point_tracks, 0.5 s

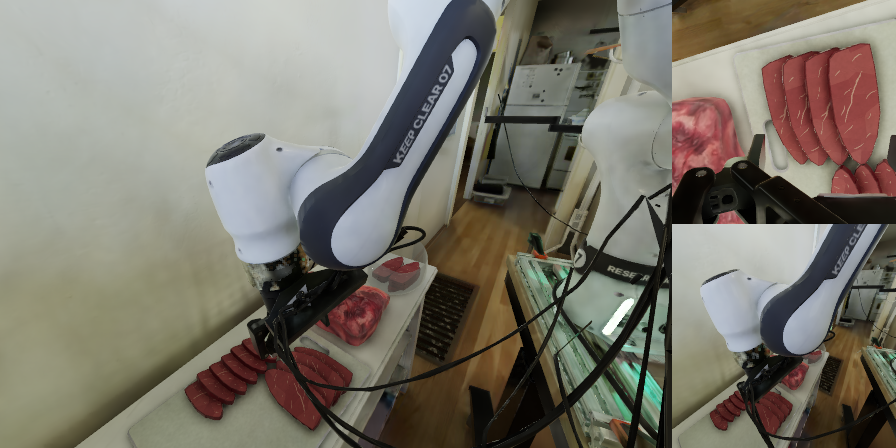R -53 203 470, 16 83 54, -74 46 -49, 88. Camera 523, 1 -91 -41
0: (287.9, 292.7, 0.406)
1: (328.9, 320.7, 0.497)
2: (279.2, 362.3, 0.444)

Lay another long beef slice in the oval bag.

0: (275.0, 360.3, 0.433)
1: (312.1, 366.6, 0.537)
2: (272.9, 420.4, 0.473)
